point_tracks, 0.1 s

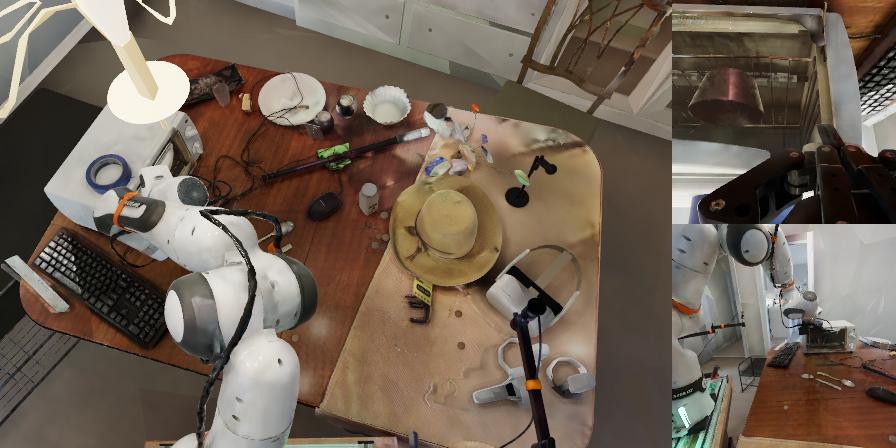R -511 -25 1223, -65 11 76, -35 84 -42, 2. Camera 1251, -1 -45 -89
0: (152.4, 208.1, 1.132)
1: (137.8, 210.8, 1.227)
2: (133.4, 217.8, 1.218)

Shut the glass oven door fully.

0: (152.0, 205.6, 1.132)
1: (141.3, 201.6, 1.235)
2: (128.5, 221.5, 1.210)
